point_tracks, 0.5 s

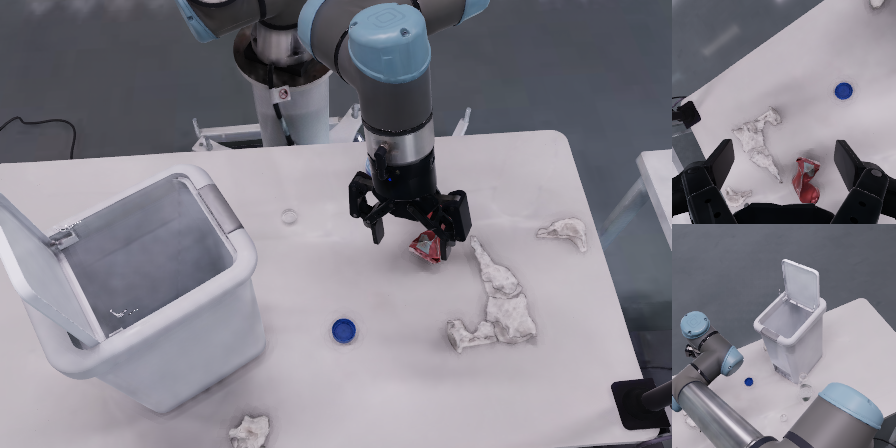R 99 30 788, 16 72 68, -88 -20 42, 88. Camera 978, 0 -48 -88
0: (404.0, 176.1, 0.707)
1: (452.3, 256.8, 0.766)
2: (374.2, 238.8, 0.811)

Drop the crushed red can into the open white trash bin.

0: (453.9, 187.7, 0.862)
1: (474.1, 247.5, 0.947)
2: (415.2, 213.9, 0.982)
